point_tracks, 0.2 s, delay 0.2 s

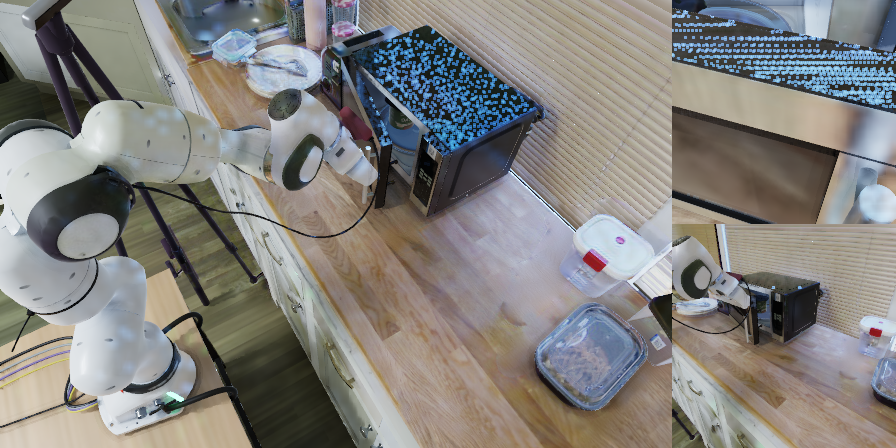R 71 -140 1081, 48 22 85, 54 69 -48, 13. Camera 983, 0 -57 -82
0: (341.9, 148.3, 0.979)
1: (361.4, 162.0, 1.089)
2: (369.1, 170.4, 1.073)

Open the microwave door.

0: (309.7, 147.1, 0.980)
1: (335.5, 163.7, 1.084)
2: (339.3, 169.2, 1.074)
